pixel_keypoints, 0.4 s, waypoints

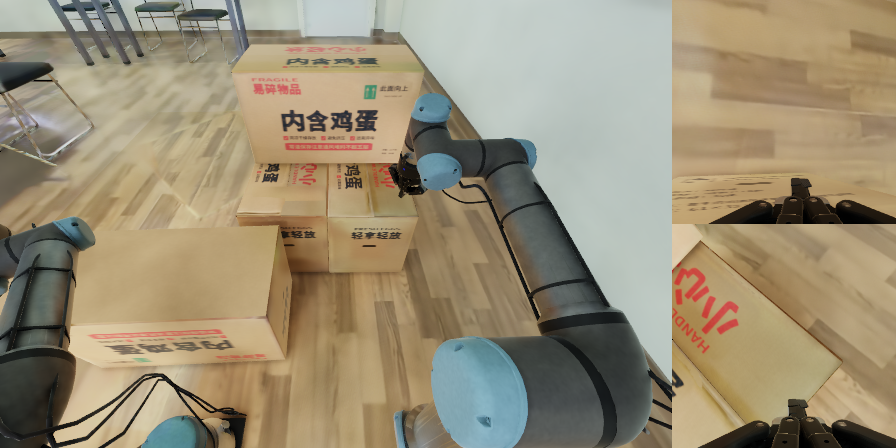R 205 -95 817, 3 47 88, 68 64 -36, 0. L -801 134 755, -23 46 86, -4 -88 47, 0. Camera 973, 0 -68 -73

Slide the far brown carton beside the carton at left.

R582427502571465495574468498 L204546502235564501232574501
